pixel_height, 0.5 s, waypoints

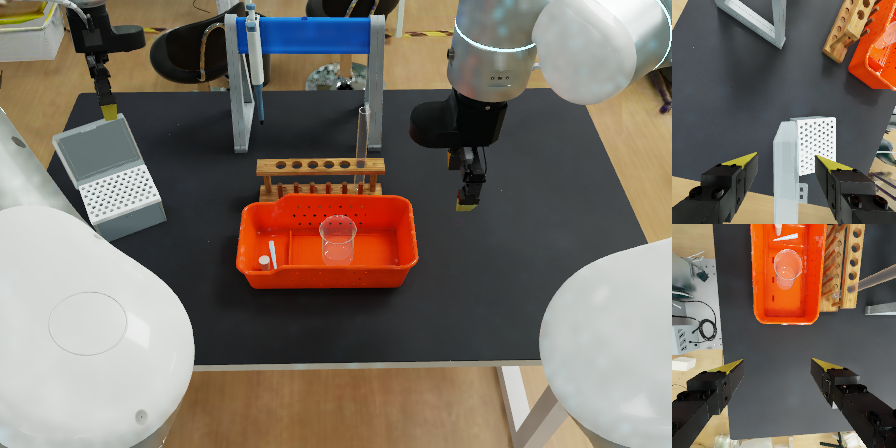R 187 638 603, 1 100 0, -2 0 100, 83. L -415 682 836, 2 95 -30, 41 -28 -87, 60. Camera 854, 0 77 64, 100 0 0

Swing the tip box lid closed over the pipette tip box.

R459185216500500500501 L113121144497499500458
